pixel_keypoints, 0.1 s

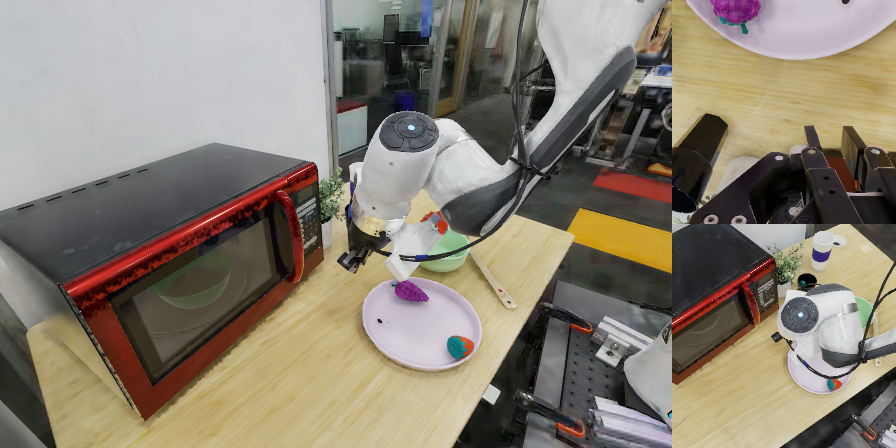R 45 81 670, -13 57 81, -66 56 -50, 23. Camera 554, 0 -85 -53

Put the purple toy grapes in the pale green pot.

R552505516551542517535574497
